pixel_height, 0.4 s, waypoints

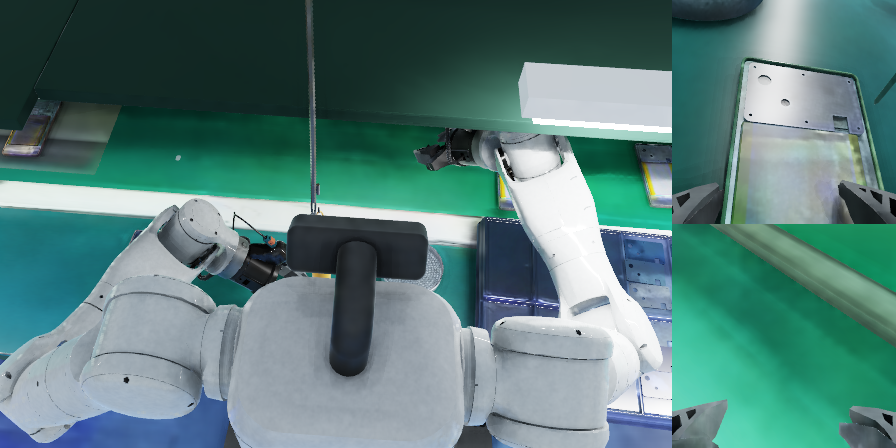R 181 916 801, -49 64 60, 77 0 64, 57. L -50 1028 534, 74 65 -13, 1 -21 -98, 53. Camera 1044, 0 83 56, 100 0 0

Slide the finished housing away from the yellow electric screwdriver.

R431147128500500500501 L303313016500500500499
